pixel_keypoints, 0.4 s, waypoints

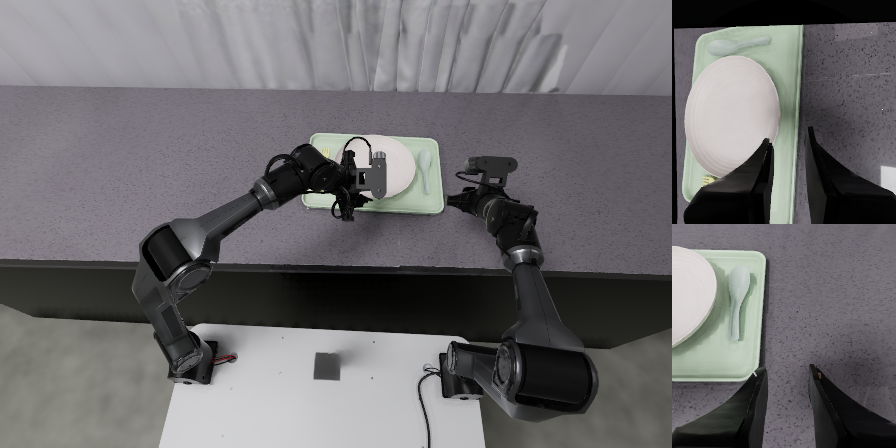R 311 -64 820, 7 -24 97, 100 7 -5, 31. L 58 -68 811, 44 11 89, -2 99 -11, 29. Camera 800, -1 -51 -86

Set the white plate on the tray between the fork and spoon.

R656473500624456500651458500 L503440503526476503526439504
